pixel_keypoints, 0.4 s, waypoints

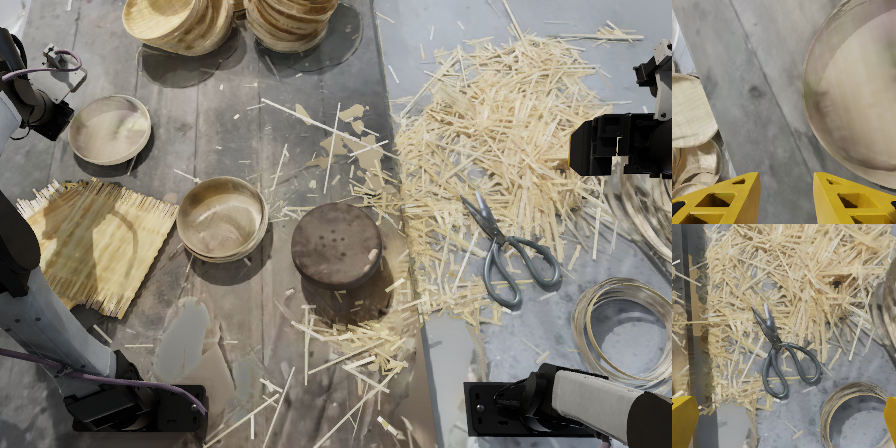R 347 -88 554, 1 -10 100, 100 -1 -1, 94. L -517 -203 832, -31 -16 94, 78 53 34, 25. Camera 801, -2 -40 -92

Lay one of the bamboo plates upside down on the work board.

R860380500 L198294460248337467218323480
